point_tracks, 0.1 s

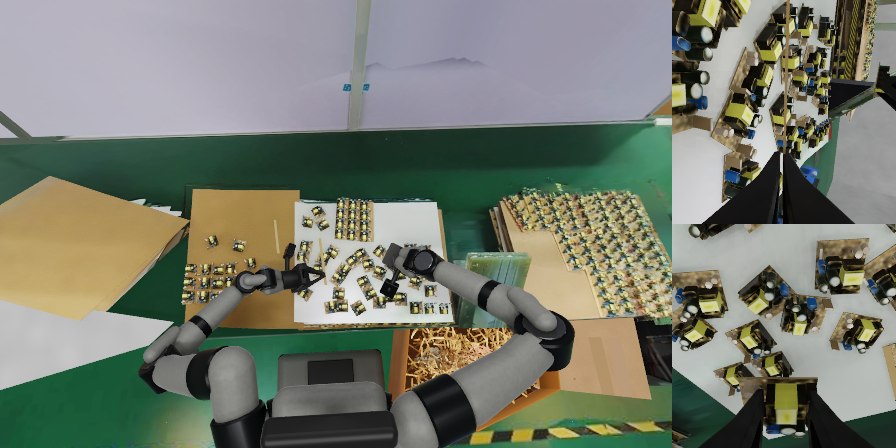R 197 118 1093, 10 18 98, -89 -43 17, 23. L -45 161 1127, 88 -5 47, 41 -40 -82, 2. Camera 1163, 1 -40 -91
0: (403.9, 259.4, 0.976)
1: (407.2, 265.9, 1.089)
2: (394.3, 259.5, 1.097)
10: (285.3, 280.0, 1.071)
11: (323.0, 274.2, 1.118)
12: (320.4, 276.2, 1.136)

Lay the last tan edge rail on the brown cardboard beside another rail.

0: (407.0, 259.3, 0.984)
1: (407.3, 264.8, 1.098)
2: (401.5, 261.5, 1.102)
10: (278.7, 275.5, 1.071)
11: (315.8, 270.8, 1.125)
12: (313.2, 272.6, 1.141)
